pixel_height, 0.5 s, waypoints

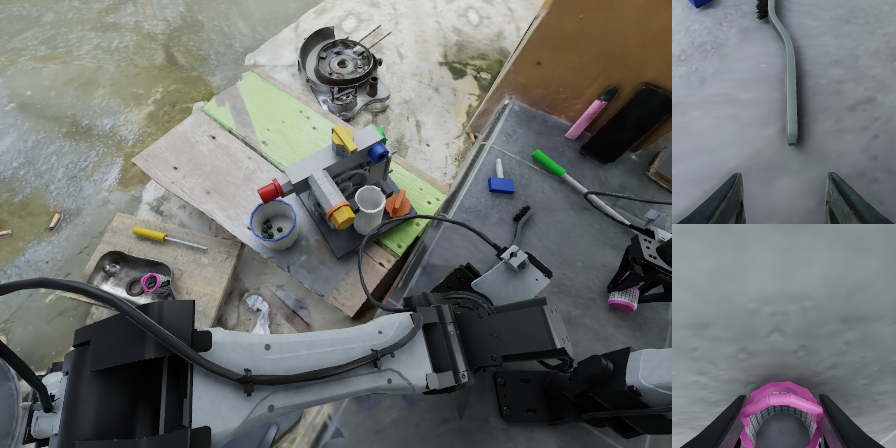R 496 536 105, -20 92 -33, 86 0 -51, 35. L 230 487 106, 53 66 52, 69 2 -73, 41. Camera 692, 0 92 39, 100 0 0

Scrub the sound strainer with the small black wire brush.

R626291157500500500465 L497283210503495494499
